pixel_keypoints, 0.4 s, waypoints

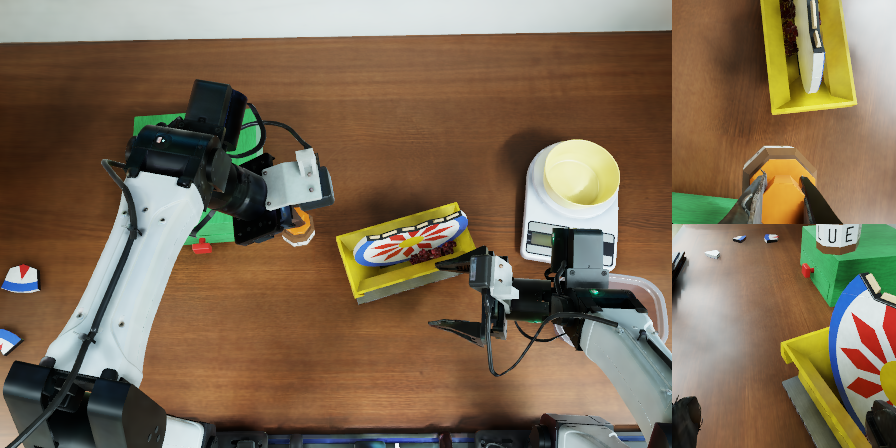R 146 100 785, -94 -3 35, 16 -92 35, 75. L -55 -10 747, 53 23 81, 17 92 -37, 18. Camera 906, -1 -35 -94

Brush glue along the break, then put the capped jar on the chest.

R694616500600659498607557500 L335376553404418554399396546
